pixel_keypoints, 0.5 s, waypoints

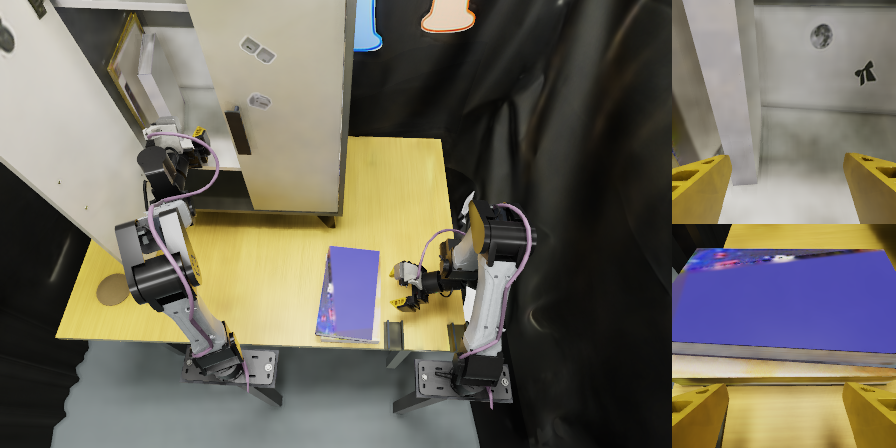R 160 178 1114, -85 22 49, 5 -88 48, 73. L -365 -217 960, -4 -84 54, 100 -6 -1, 74. Camera 1160, 2 -47 -88

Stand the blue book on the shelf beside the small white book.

R599586500558618502557575498 L359481504407451518375455559
